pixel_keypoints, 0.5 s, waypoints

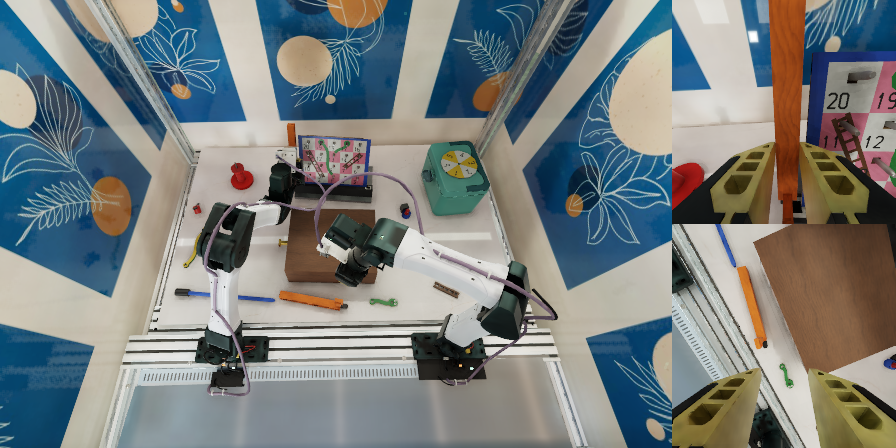R 33 113 828, -24 33 91, 42 -81 41, 45. L -145 -214 1076, 8 -75 66, 100 6 -5, 22. Camera 973, -1 -50 -87

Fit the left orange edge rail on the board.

R527548501508583499519547502 L452442500461407502456407501
